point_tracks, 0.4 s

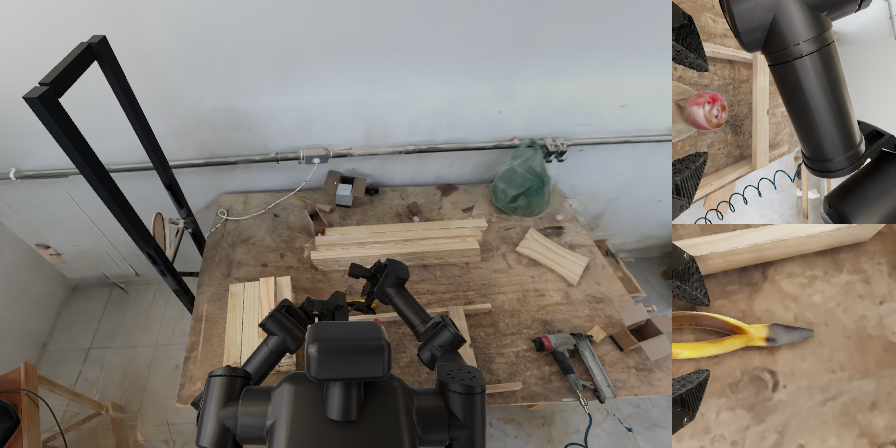R 103 323 1401, -33 62 71, 19 -70 69, 60. L 134 330 1118, 91 27 32, -1 78 -63, 72. Camera 1308, 1 -63 -78
0: (373.1, 289.0, 1.315)
1: (359.8, 311.9, 1.373)
2: (362.5, 295.0, 1.429)
10: (343.8, 318.9, 1.080)
11: (378.1, 339.6, 1.089)
12: (376.2, 312.2, 1.147)

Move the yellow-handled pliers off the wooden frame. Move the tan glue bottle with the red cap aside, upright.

0: (372.4, 289.2, 1.316)
1: (359.1, 312.0, 1.374)
2: (361.7, 295.2, 1.429)
10: (343.8, 318.9, 1.080)
11: (378.1, 339.5, 1.089)
12: (376.2, 312.2, 1.147)
